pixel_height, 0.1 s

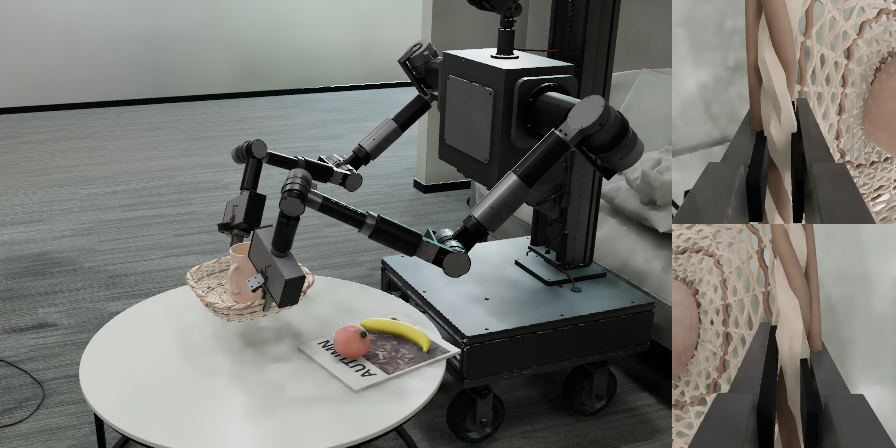R -249 740 1762, -18 80 -58, -48 44 76, 6. L -151 743 1536, -24 90 37, -48 -44 76, 6. Camera 878, 0 34 94, 100 0 0

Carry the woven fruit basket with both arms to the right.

R233261134499501501494 L266304132500499500494
